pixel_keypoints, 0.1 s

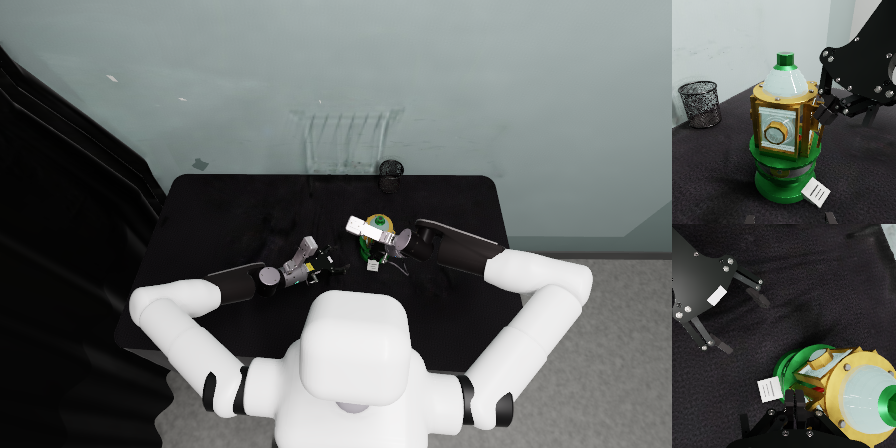R 109 68 1224, -35 5 93, 39 -90 20, 0. L 12 108 1283, 81 -24 53, 50 75 -43, 67. Camera 1249, 0 -50 -87

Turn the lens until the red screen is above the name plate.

R564534499542540498545530499 L472567500512569498496533501
